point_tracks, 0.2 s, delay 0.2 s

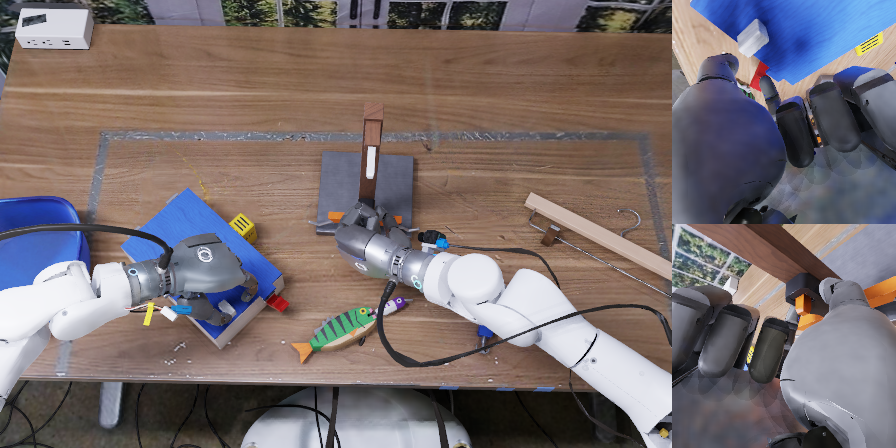R 50 -22 1187, 2 -78 62, 100 1 -1, 24, tips -70 -145 225, -70 -180 228, -35 -148 128, -15 -150 123, 1 -156 118. L -157 129 1130, 8 46 89, 62 -72 31, 29, tips -57 151 220, -56 188 220, -27 155 120, -5 155 118, 13 161 109. Camera 1195, 0 -40 -92
0: (367.2, 270.9, 1.112)
1: (353.0, 210.7, 1.187)
2: (379.9, 211.1, 1.186)
3: (-0.070, -0.145, 0.225)
4: (-0.070, -0.180, 0.228)
5: (-0.035, -0.148, 0.128)
6: (-0.015, -0.150, 0.123)
7: (0.001, -0.156, 0.118)
10: (218.6, 276.8, 1.024)
11: (246.1, 294.9, 1.138)
12: (225.0, 318.7, 1.122)
13: (-0.057, 0.151, 0.220)
14: (-0.056, 0.188, 0.220)
15: (-0.027, 0.155, 0.120)
16: (-0.005, 0.155, 0.118)
17: (0.013, 0.161, 0.109)

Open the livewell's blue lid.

0: (367.3, 270.7, 1.112)
1: (360.4, 210.7, 1.187)
2: (372.6, 210.9, 1.186)
10: (211.7, 280.2, 1.035)
11: (239.8, 296.6, 1.150)
12: (218.0, 321.9, 1.133)
14: (-0.056, 0.187, 0.220)
